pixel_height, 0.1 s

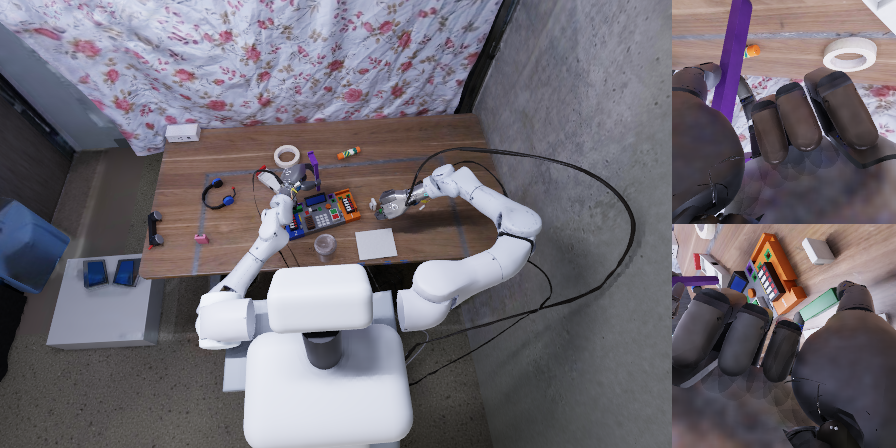R 171 1200 704, -22 81 54, 96 7 29, 45, tips -49 -128 238, -49 -185 243, -20 -140 138, -1 -142 133, 16 -149 128. L -84 1138 805, 51 82 26, -47 1 88, 11, tips -80 151 210, -80 176 215, -43 152 124, -25 150 119, -8 162 112. Camera 1305, -1 88 47, 100 1 0

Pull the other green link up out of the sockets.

R389213093499500500455r500500500 L326178162500501500489t500500500i500500500
